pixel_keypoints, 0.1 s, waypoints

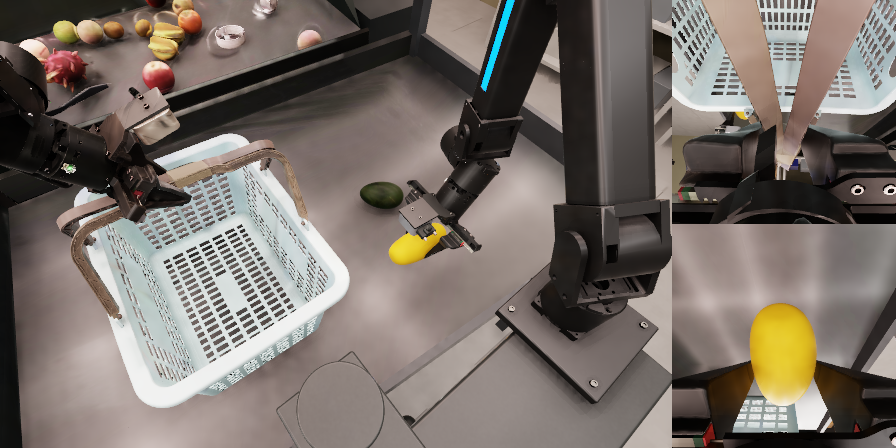R 158 35 686, -39 70 60, 52 71 -48, 54. L -207 -45 471, 52 20 83, -56 -65 51, 27. Camera 704, 0 -57 -82

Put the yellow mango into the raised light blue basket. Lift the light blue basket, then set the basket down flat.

R622426408574492410585515434 L196362437309399448316411480
